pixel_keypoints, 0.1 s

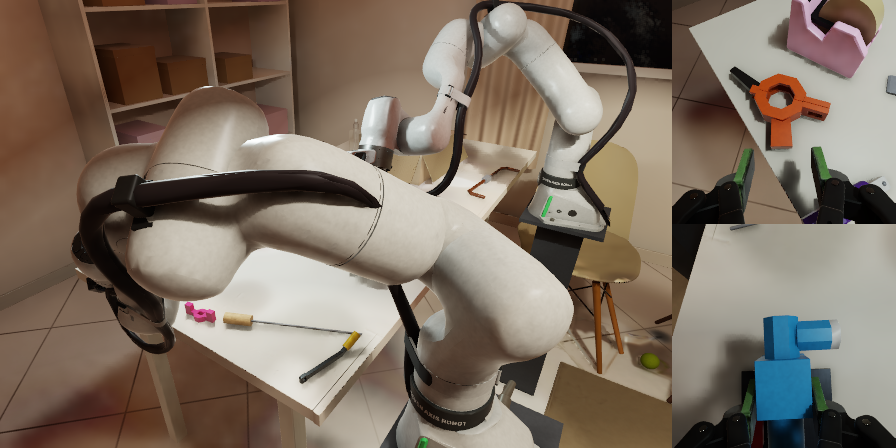R 62 26 1071, -17 98 3, -94 -17 28, 42. L -476 137 992, -28 31 91, 91 -23 35, 48. Camera 642, -1 -88 -48

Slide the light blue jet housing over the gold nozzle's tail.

R530448498526520506518517495 L287572500314581501278595499
